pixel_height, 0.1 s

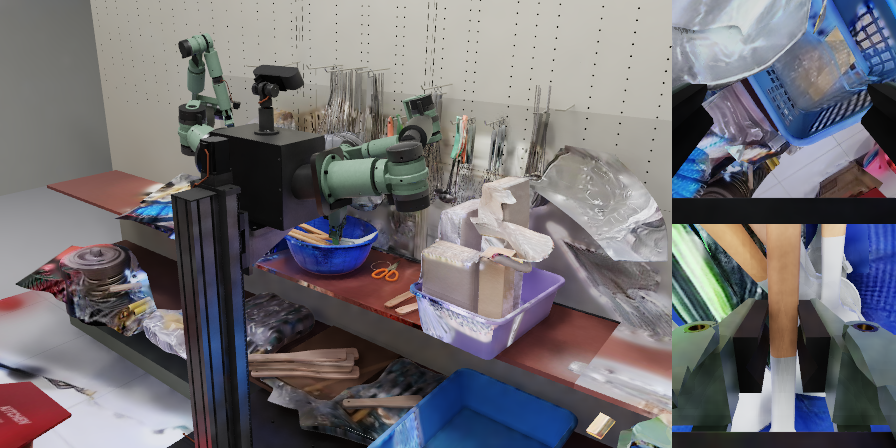R 5 766 1953, -1 92 39, 36 -36 86, 14. L -377 428 2148, 18 97 15, 20 11 -97, 75. Camera 875, 0 34 94, 100 0 0

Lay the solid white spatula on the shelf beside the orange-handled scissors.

R340235127500500499486 L233133447
